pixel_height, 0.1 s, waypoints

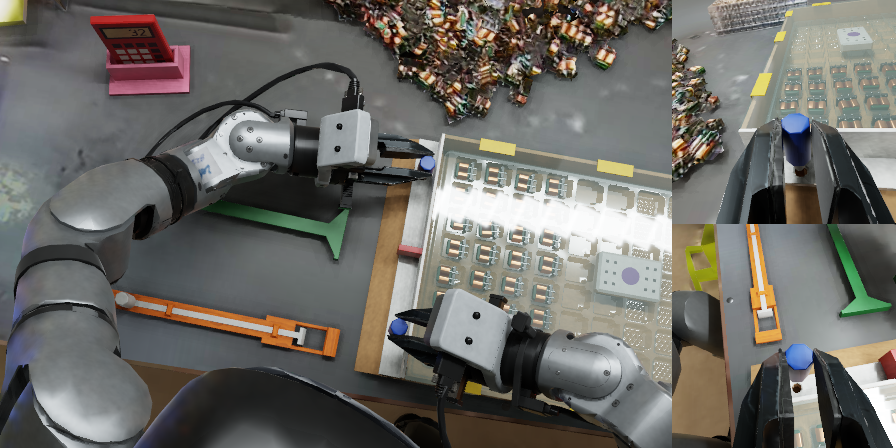R 61 634 53, -79 55 26, 34 5 94, 14. L 85 667 219, 98 17 -5, -7 13 -99, 15. Camera 724, 0 97 23, 100 0 0

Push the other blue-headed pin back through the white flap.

R401330085501499500486 L422164057502501500485
